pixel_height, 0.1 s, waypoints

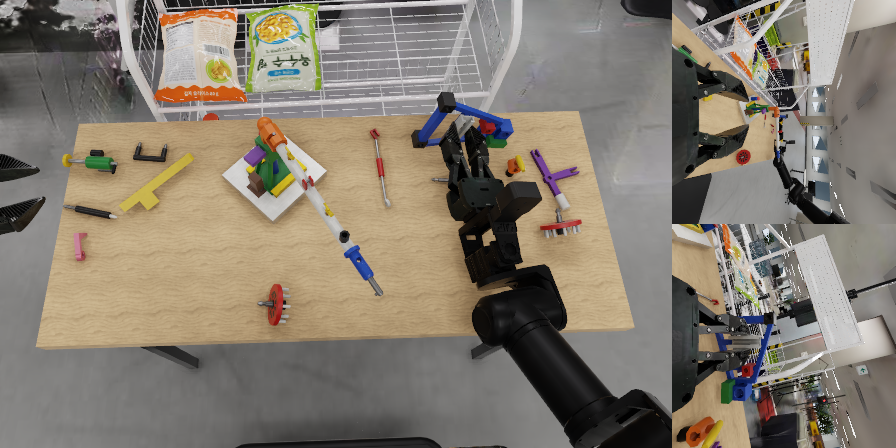R 221 753 497, -11 0 99, 96 25 10, 22. L -401 604 305, 90 21 37, 38 1 -93, 44. Camera 846, 0 92 38, 100 0 0

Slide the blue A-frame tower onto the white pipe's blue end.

R463119122504498489478 L036187241500500500501
